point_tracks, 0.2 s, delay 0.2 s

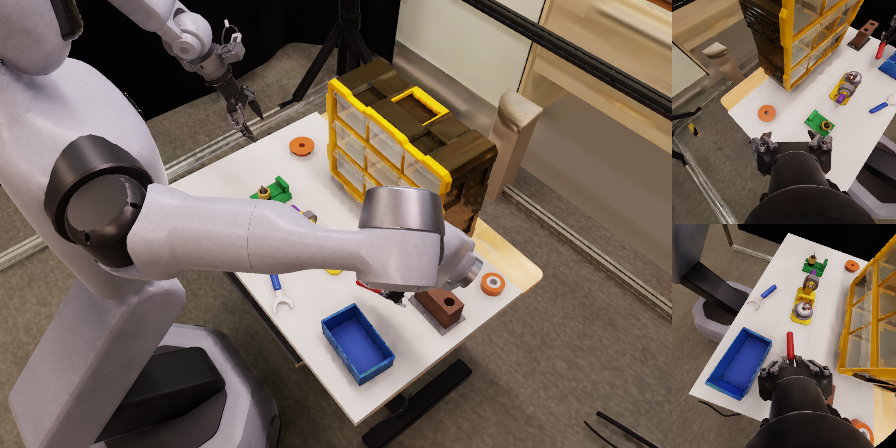R 104 145 1232, -28 30 91, 52 -75 41, 18. L -200 -244 1465, 43 60 67, -12 78 -62, 87. Camera 1128, 0 -63 -78
0: (405.7, 279.3, 1.123)
1: (379.7, 298.1, 1.224)
2: (388.1, 284.2, 1.240)
10: (232.8, 94.0, 1.384)
11: (253.9, 143.6, 1.432)
12: (262.6, 115.5, 1.498)

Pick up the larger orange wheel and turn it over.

0: (404.8, 269.7, 1.105)
1: (386.8, 288.1, 1.213)
2: (390.1, 279.8, 1.220)
10: (250.1, 93.2, 1.432)
11: (273.7, 139.8, 1.477)
12: (279.8, 112.6, 1.544)
